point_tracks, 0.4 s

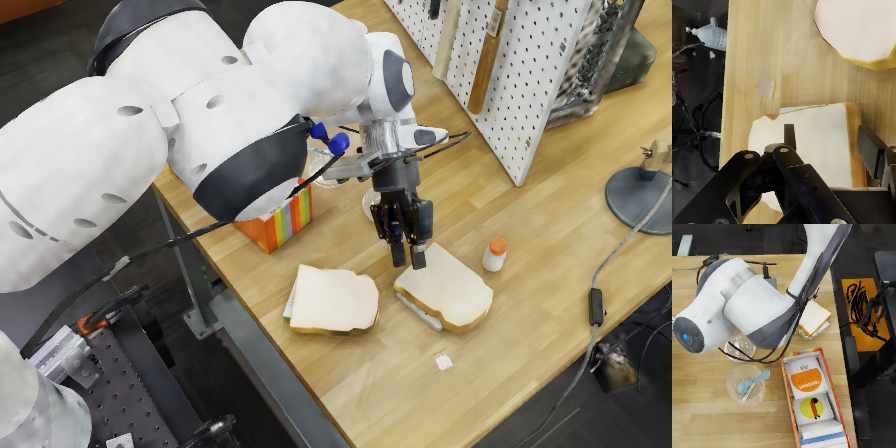R 113 58 1048, 16 98 9, -47 -1 88, 49. Camera 944, 0 -58 -81
0: (397.1, 185.1, 1.037)
1: (421.1, 262.1, 1.018)
2: (396.4, 259.6, 1.079)

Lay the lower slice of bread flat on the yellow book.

0: (396.9, 196.3, 1.060)
1: (420.7, 271.5, 1.036)
2: (397.7, 269.7, 1.097)
